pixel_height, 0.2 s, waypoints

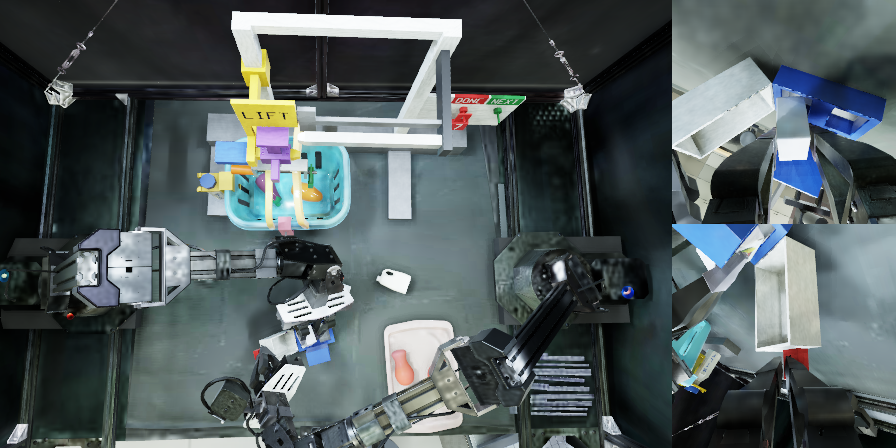R -110 801 -141, -37 70 61, -52 38 -76, 0. L -27 850 -109, -18 73 -66, 87 43 24, 20. Camera 899, 3 99 14, 100 -3 0

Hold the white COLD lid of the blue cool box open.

L310332049499500499480
